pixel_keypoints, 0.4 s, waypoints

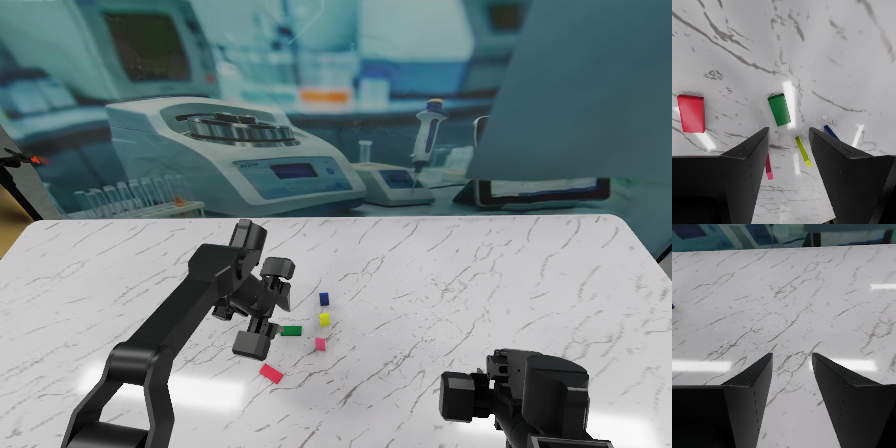R 245 237 561, 9 -9 99, 99 5 -9, 35. L -105 188 715, 33 54 78, 24 -84 48, 36. Camera 704, -2 -69 -72

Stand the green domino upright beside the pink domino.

R689800500637724500676729499 L413598537450624522446665500
